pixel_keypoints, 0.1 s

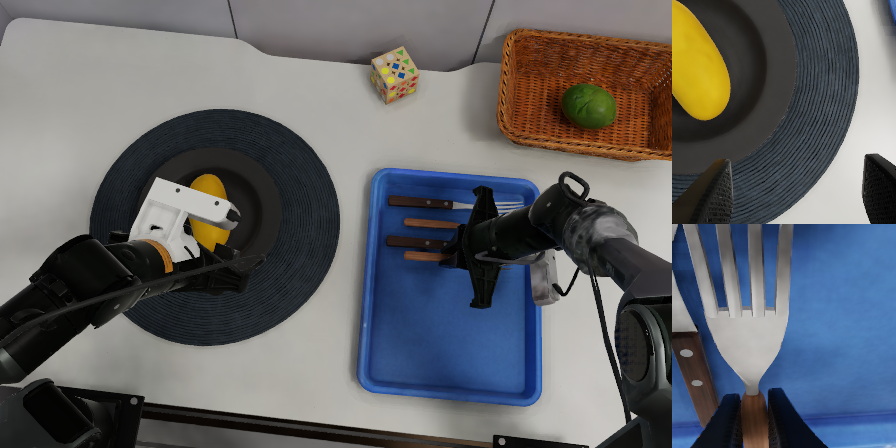R 164 48 937, -43 25 87, -8 95 -31, 10. L -152 34 784, 26 -7 96, 93 28 -23, 58. Camera 956, 0 -32 -95

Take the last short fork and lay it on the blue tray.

R670522500615542498614561501 L298589511381584512325530505
